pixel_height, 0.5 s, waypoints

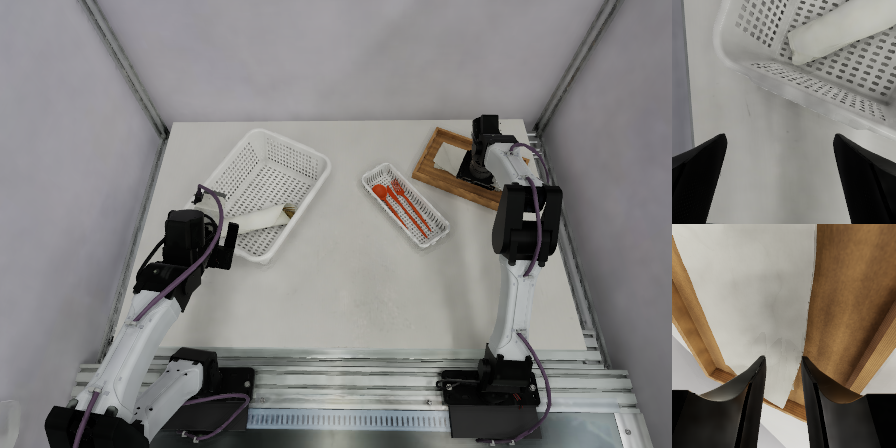R 334 948 686, 21 92 34, -41 40 -82, 28. L -315 816 407, -13 64 76, 95 30 -9, 85. Camera 983, -2 87 49, 100 3 0

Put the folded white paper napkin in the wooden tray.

R467170042502501499502 L204244167
